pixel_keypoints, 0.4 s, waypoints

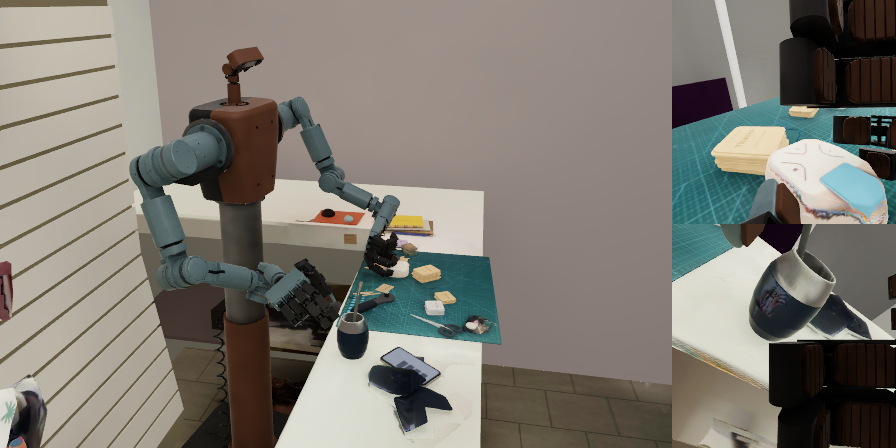R -23 219 1551, 71 64 29, 1 -42 91, 113, tips -76 -53 120, -110 -180 110, -86 -194 106, -14 -81 61, 6 -92 52. L 194 129 2003, 88 46 -14, -27 24 -93, 48, tips -69 74 107, -87 150 116, -51 131 109, -12 82 61, 8 92 53. Camera 855, 0 -94 -34

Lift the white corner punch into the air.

R457585500490651498492607502t500500500i500501500m500501500r500500501l500500500 L515511498540532480550524471t500500500r500500500
